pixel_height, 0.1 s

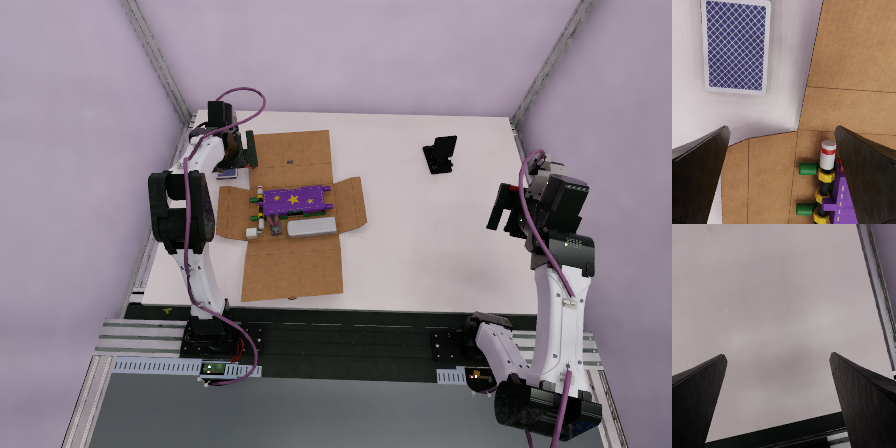R 401 697 413, 18 62 76, 97 0 -23, 83. L -289 847 676, -8 83 54, 99 -1 16, 86. Camera 930, 0 87 49, 100 0 0

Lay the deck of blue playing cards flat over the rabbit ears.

R513218232500500500501 L228156095508506501501
